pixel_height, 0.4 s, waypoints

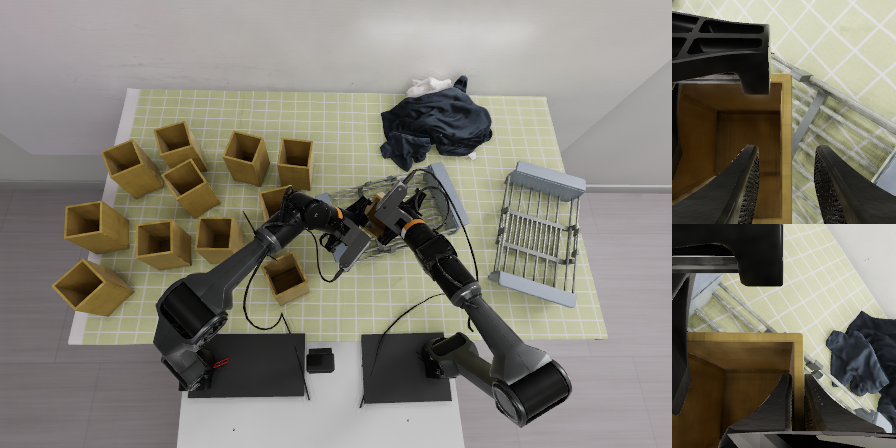R 155 781 343, -25 64 73, 56 -52 65, 6. L 99 798 280, 60 79 11, -56 52 -65, 29. Camera 982, 4 94 35, 100 -4 0

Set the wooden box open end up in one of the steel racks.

R457181243487554517494 L329247215479461500501
